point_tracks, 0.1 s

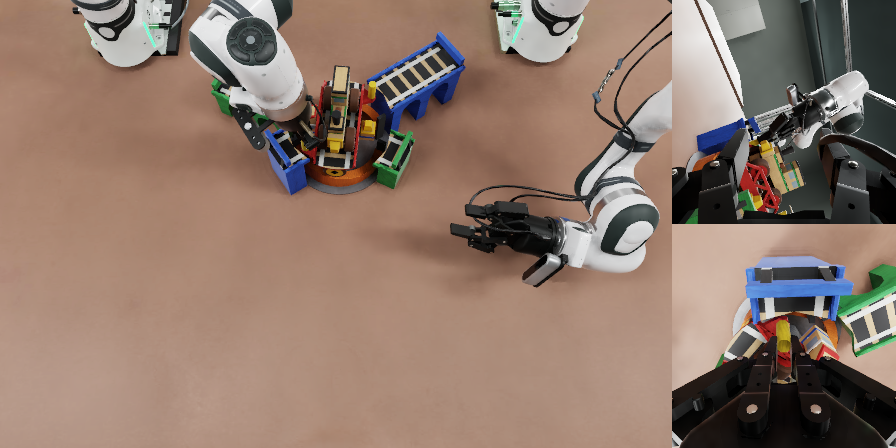R -62 -181 1009, 15 19 97, -53 -81 25, 16. L 233 -7 907, -97 -20 -15, 24 -55 -80, 58. Camera 1059, -1 -33 -94
0: (291.7, 111.8, 0.892)
1: (310.2, 142.9, 1.004)
2: (301.1, 129.4, 1.013)
10: (521.6, 233.0, 0.925)
11: (472.2, 208.1, 0.876)
12: (453.3, 231.6, 0.938)

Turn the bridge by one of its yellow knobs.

0: (283.5, 100.9, 0.896)
1: (301.1, 132.2, 1.009)
2: (297.4, 124.3, 1.014)
10: (521.4, 233.0, 0.925)
11: (472.1, 208.0, 0.876)
12: (453.2, 231.4, 0.938)
